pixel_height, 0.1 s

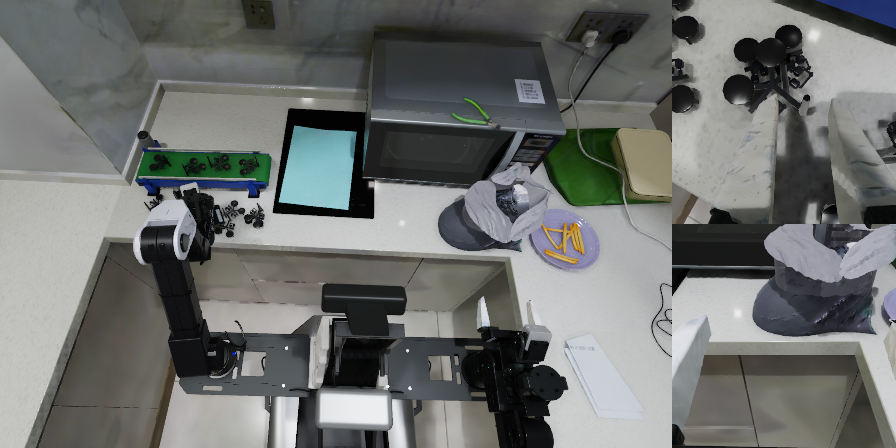R 386 777 209, 7 3 100, 100 3 -7, 101. L -368 911 516, -32 58 75, 93 5 36, 28. Camera 970, 2 89 46, 100 -2 0

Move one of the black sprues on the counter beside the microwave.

L202209053500501500499
